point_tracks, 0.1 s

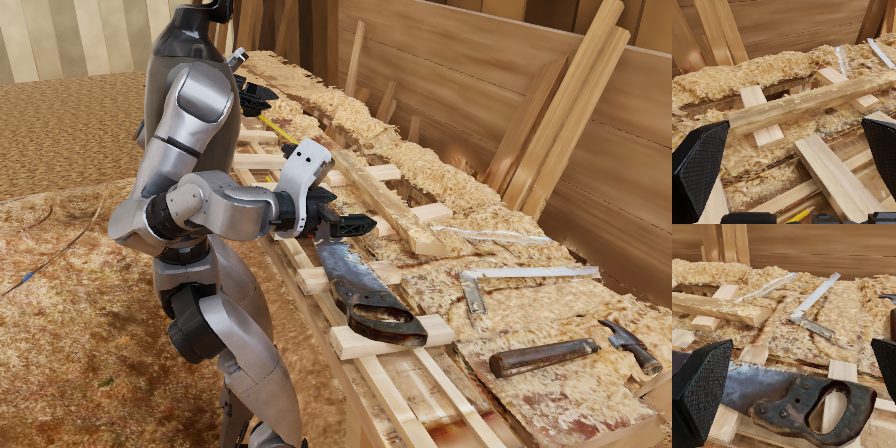R 17 -19 774, 76 -3 65, 60 42 -68, 82. L -141 -269 1251, 96 28 3, -9 42 -90, 82. Camera 560, 0 -88 -47
0: (273.6, 211.1, 0.696)
1: (326.1, 194.7, 0.809)
2: (373.1, 225.7, 0.739)
10: (216.5, 83.4, 1.247)
11: (265.7, 104.9, 1.205)
12: (274.8, 94.1, 1.297)

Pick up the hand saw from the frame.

0: (271.6, 214.9, 0.698)
1: (324.8, 195.6, 0.809)
2: (370.4, 230.8, 0.741)
